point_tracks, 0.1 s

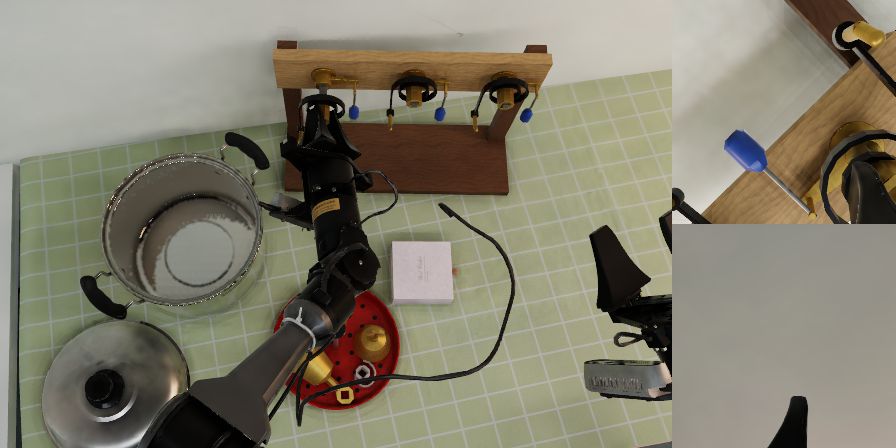R 260 10 569, -48 -88 0, 33 -18 -93, 74. L -18 -133 854, -12 -87 47, -70 -26 -67, 20. Camera 987, 0 -34 -94
0: (703.2, 357.3, 0.569)
1: (599.3, 243.4, 0.612)
2: (681.2, 225.9, 0.525)
10: (332.7, 200.5, 0.797)
11: (310.8, 115.5, 0.840)
12: (332.6, 126.8, 0.867)

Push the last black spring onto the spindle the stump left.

0: (703.1, 357.3, 0.569)
1: (598.9, 243.5, 0.612)
2: (681.5, 225.8, 0.525)
10: (331.8, 199.7, 0.799)
11: (315.8, 117.5, 0.848)
12: (326.6, 123.2, 0.862)
